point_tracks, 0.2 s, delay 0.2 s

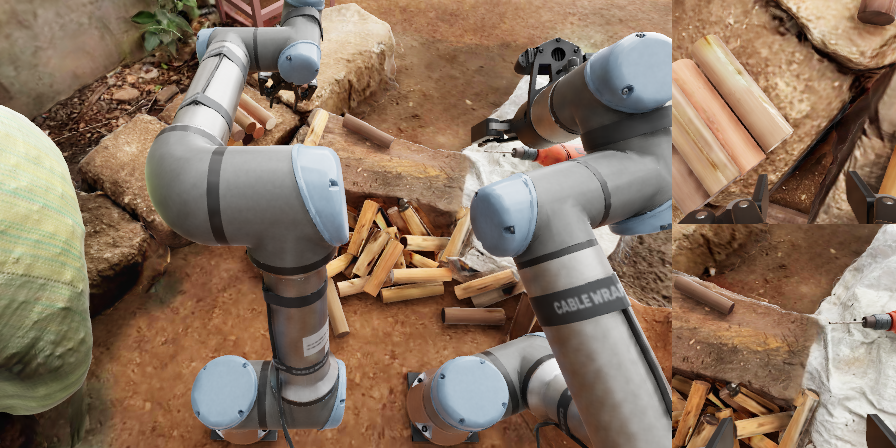R 294 -143 691, 1 1 100, 100 0 -1, 88. L -134 -303 1012, -25 41 88, 97 4 26, 57. Camera 964, 0 -50 -86
0: (540.3, 123.1, 0.571)
1: (474.2, 141.4, 0.691)
2: (536.5, 141.3, 0.690)
10: (290.2, 69.4, 0.906)
11: (298.0, 106.4, 1.022)
12: (267.9, 102.8, 1.002)

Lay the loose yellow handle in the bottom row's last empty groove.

10: (316.2, 84.0, 0.897)
11: (330.4, 119.6, 1.008)
12: (301.4, 111.8, 1.012)
